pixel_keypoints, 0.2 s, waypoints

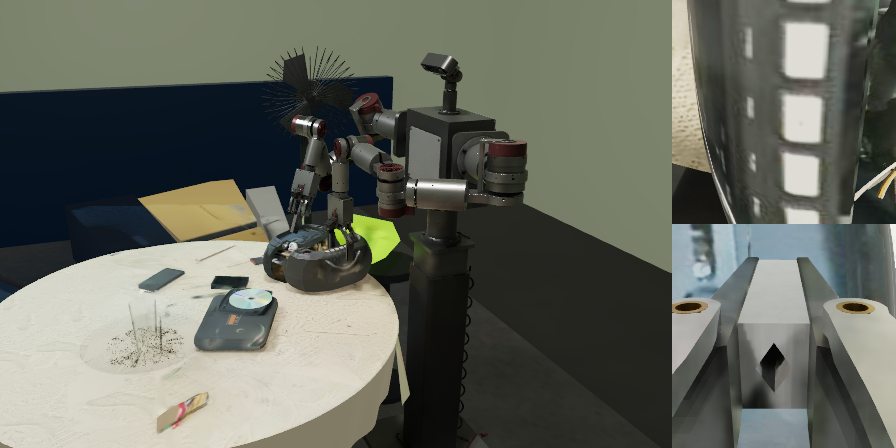R -142 16 2062, -25 97 4, -77 -23 60, 0. L 14 101 1940, 0 94 35, -59 -28 76, 82. Camera 870, 0 -94 -34

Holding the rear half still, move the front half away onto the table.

R467456500461508500456506500 L504498501499546494510555509
